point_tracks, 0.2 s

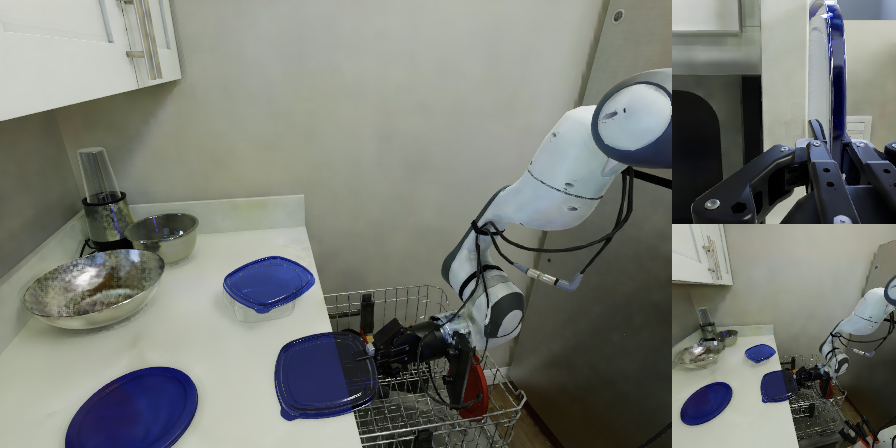R 44 250 673, -94 13 -30, 0 -91 -41, 11. Camera 517, 0 -91 -42
0: (416.3, 343.3, 0.710)
1: (359.5, 364.7, 0.680)
2: (360.1, 351.9, 0.667)

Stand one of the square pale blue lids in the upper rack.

0: (424.3, 332.3, 0.704)
1: (367.5, 351.9, 0.672)
2: (367.8, 343.4, 0.664)
